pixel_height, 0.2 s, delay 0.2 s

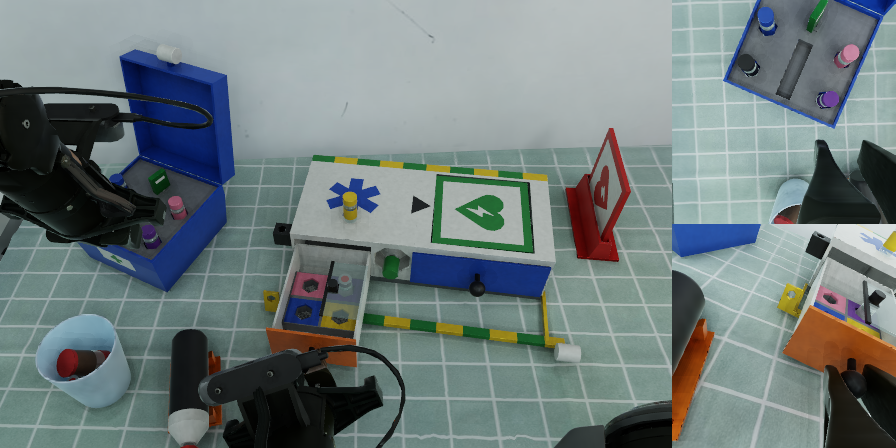R -51 516 269, 1 46 89, 94 -30 15, 18. L -240 424 372, 3 94 35, 100 0 -10, 27. Camera 557, -3 75 66, 100 4 0

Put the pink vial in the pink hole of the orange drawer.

R308366041500500500482 L146205128498505500501
